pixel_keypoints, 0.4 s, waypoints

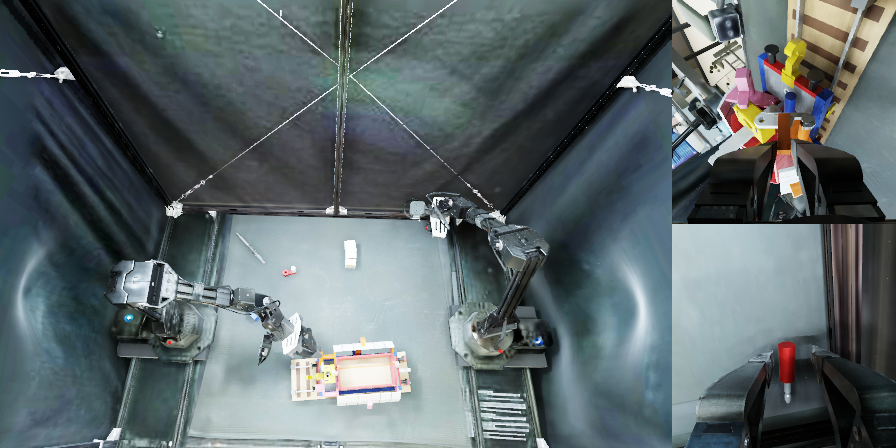R 339 9 1373, -19 34 92, 14 -92 37, 29. L -50 362 1053, 65 70 31, -8 -34 94, 11. Camera 1235, 2 -45 -89

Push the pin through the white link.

R605490505591516505590502503 L453652502482689496482696506
